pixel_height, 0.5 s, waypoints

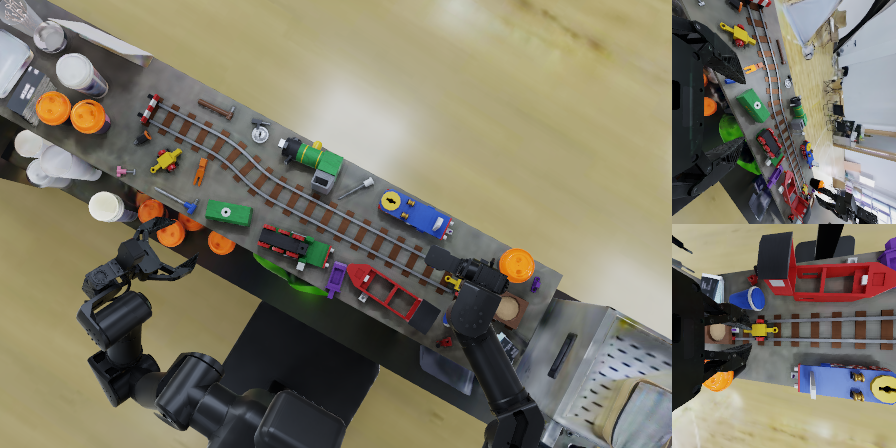R 339 1338 -41, 13 99 -5, 44 -1 90, 28. L -355 1290 72, 65 60 47, 60 -3 -80, 95. Camera 1438, 0 100 8, 100 0 0

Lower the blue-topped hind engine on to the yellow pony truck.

R439240125529502536544
